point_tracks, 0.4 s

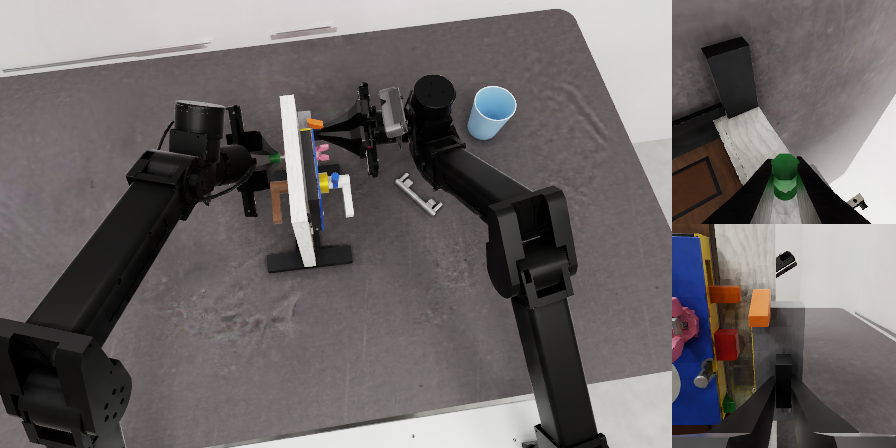R -21 -154 730, -100 9 -3, -9 -93 35, 10. L -110 -112 736, 45 -21 87, -12 -98 -18, 15. Camera 747, -1 -35 -94
0: (394.1, 127.3, 0.733)
1: (324.5, 140.5, 0.724)
2: (323.1, 125.4, 0.735)
10: (224.2, 165.2, 0.632)
11: (270.3, 148.2, 0.733)
12: (273.3, 168.9, 0.739)

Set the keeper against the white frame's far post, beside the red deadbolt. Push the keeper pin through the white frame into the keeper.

0: (392.9, 130.6, 0.730)
1: (323.1, 142.1, 0.723)
2: (322.0, 131.8, 0.730)
10: (223.4, 164.6, 0.631)
11: (270.1, 152.3, 0.733)
12: (271.8, 164.1, 0.737)
